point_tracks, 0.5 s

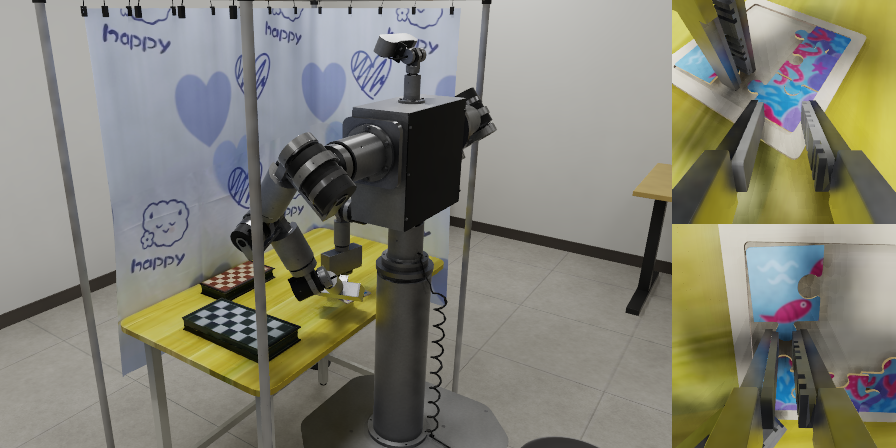R 18 224 1968, 0 94 34, 74 -22 64, 8. L 35 238 1924, 23 31 92, 96 10 -27, 20. Camera 901, 0 -94 -34
0: (341.8, 258.0, 1.928)
1: (338.5, 292.5, 1.960)
2: (344.5, 290.0, 1.977)
10: (338.3, 289.4, 1.813)
11: (352.5, 297.9, 1.919)
12: (340.7, 296.3, 1.929)

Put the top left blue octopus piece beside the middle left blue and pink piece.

0: (341.6, 254.9, 1.926)
1: (338.7, 289.3, 1.959)
2: (344.1, 287.1, 1.975)
10: (338.4, 289.9, 1.812)
11: (352.5, 298.8, 1.917)
12: (340.6, 297.2, 1.928)
